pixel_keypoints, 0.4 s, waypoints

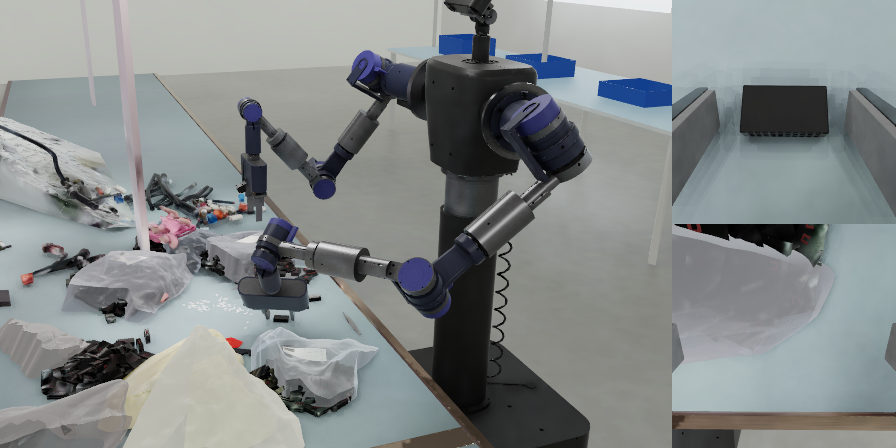R -249 -36 2317, -1 94 34, -35 -32 88, 90. L -139 228 1891, 5 49 87, 100 4 -8, 55. Camera 883, 0 -94 -34

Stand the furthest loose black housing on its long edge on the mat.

R419426500424491500415474500 L439607501459636502432634501
